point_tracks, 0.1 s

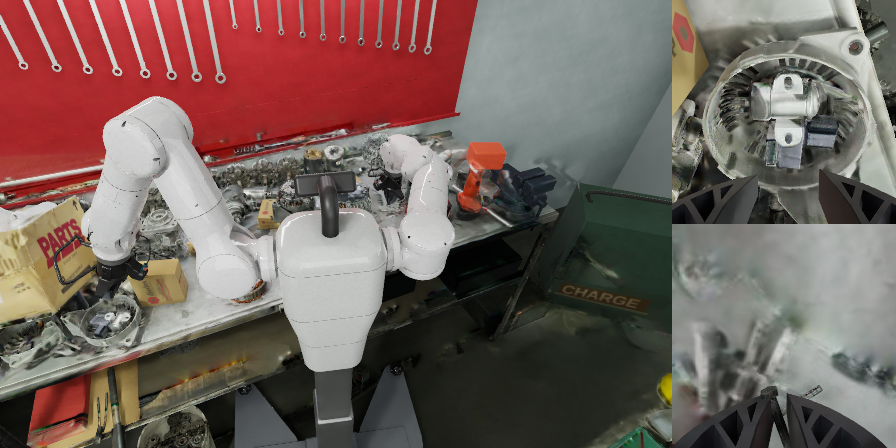R 218 -93 1523, 0 66 75, -44 -68 59, 7. L -588 181 1006, -37 68 63, -3 67 -74, 39. Camera 958, 0 -76 -65
0: (394.4, 178.0, 1.433)
1: (392.6, 202.8, 1.515)
2: (389.1, 198.5, 1.531)
10: (112.6, 264.8, 0.930)
11: (107.2, 302.0, 0.984)
12: (117.7, 283.9, 1.028)

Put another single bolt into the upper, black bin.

0: (398.1, 163.7, 1.396)
1: (393.2, 188.6, 1.484)
2: (391.2, 185.0, 1.495)
10: (112.5, 264.7, 0.930)
11: (107.0, 302.1, 0.984)
12: (117.7, 283.6, 1.028)
